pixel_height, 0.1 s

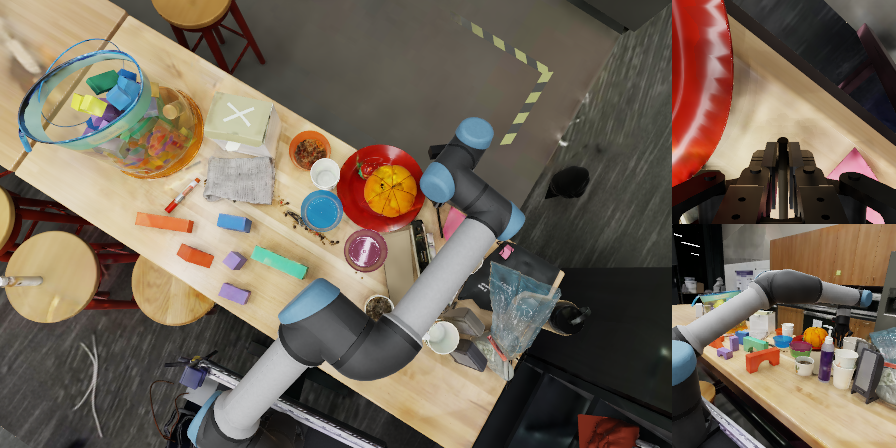R 289 1038 183, -3 94 -35, 99 8 13, 6. Camera 1078, 0 99 11, 100 0 0

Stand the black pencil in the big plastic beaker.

R442199085507499501494
